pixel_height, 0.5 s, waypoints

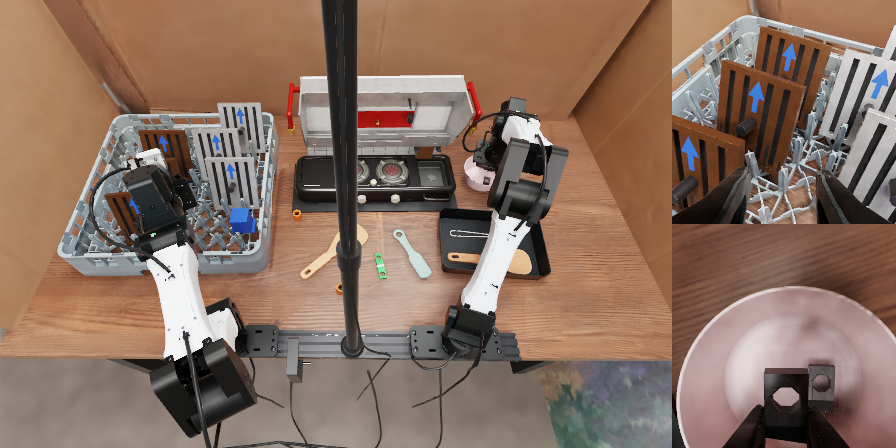R 428 812 684, 11 94 31, 94 0 -33, 17. L -371 620 476, -39 43 82, 90 0 43, 31. Camera 880, 0 86 52, 100 1 0

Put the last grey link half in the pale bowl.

R482174035497501501486 L166184260500500500501
